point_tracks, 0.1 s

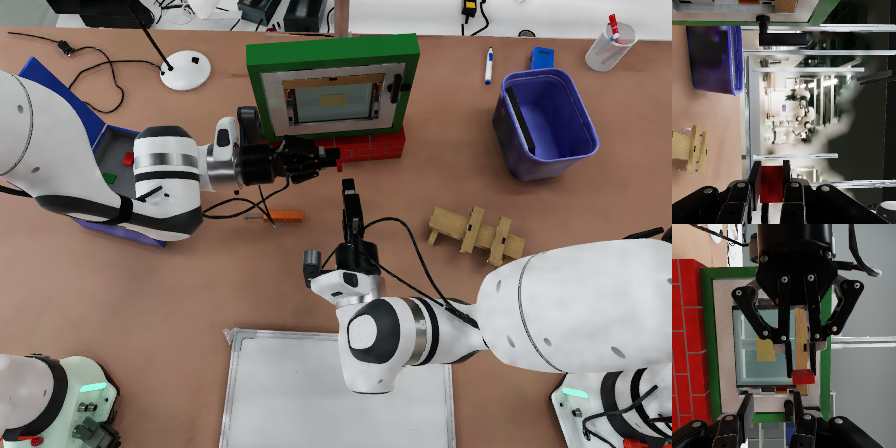R 23 -64 777, -10 -92 37, 0 -38 -93, 38. L -4 -122 771, 100 -9 0, -4 -38 -92, 21. Camera 927, 1 -38 -93
0: (356.0, 250.7, 0.732)
1: (348.0, 196.5, 0.804)
2: (349.0, 182.4, 0.751)
10: (269.2, 163.5, 0.771)
11: (333.5, 151.7, 0.752)
12: (334.4, 163.5, 0.790)

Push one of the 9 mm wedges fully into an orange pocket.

0: (356.0, 250.7, 0.732)
1: (348.1, 196.6, 0.804)
2: (349.0, 182.4, 0.750)
10: (273.9, 166.2, 0.791)
11: (337.0, 158.5, 0.787)
12: (337.0, 163.9, 0.805)
